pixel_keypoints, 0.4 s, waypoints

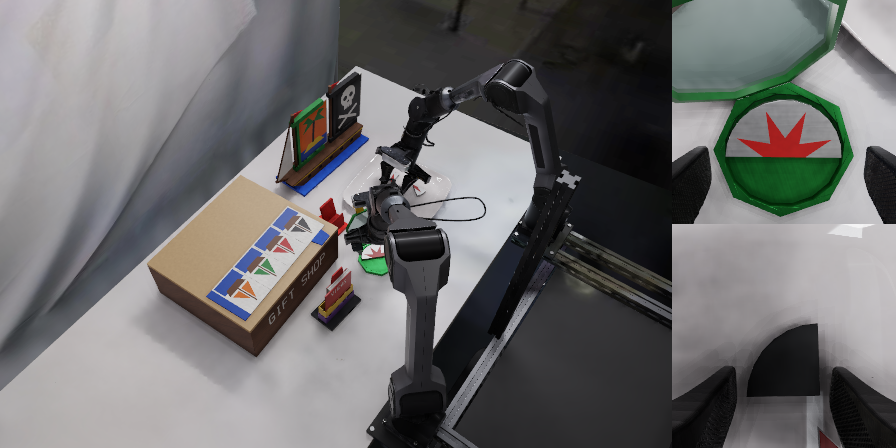R 150 -96 1507, -31 82 48, -75 -52 40, 50. L 101 49 1357, 1 44 90, 98 -19 9, 86. Camera 1158, 0 -61 -79

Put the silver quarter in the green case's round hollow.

R572389502565458503546440501 L545497500563524500521537500
